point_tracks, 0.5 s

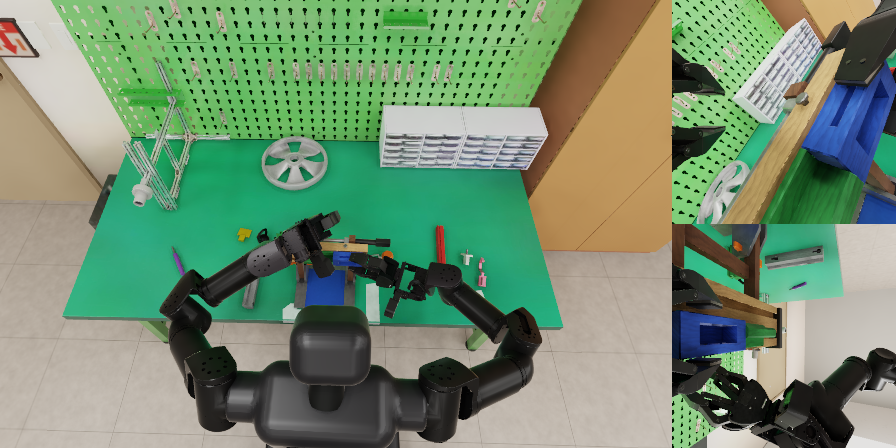R 52 120 1297, -94 -27 18, -1 -54 -84, 53. L -12 -21 1297, 45 -33 83, -79 29 54, 34. Camera 1428, 0 -54 -84
0: (389.3, 273.2, 1.275)
1: (352.1, 267.2, 1.327)
2: (352.7, 256.5, 1.266)
10: (313.1, 230.1, 1.197)
11: (325.5, 219.8, 1.311)
12: (338.8, 214.7, 1.282)

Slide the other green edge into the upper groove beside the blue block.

0: (398.3, 275.9, 1.269)
1: (360.7, 269.6, 1.322)
2: (361.7, 259.0, 1.260)
10: (287.8, 224.9, 1.198)
11: (305.8, 218.3, 1.311)
12: (318.7, 214.6, 1.279)
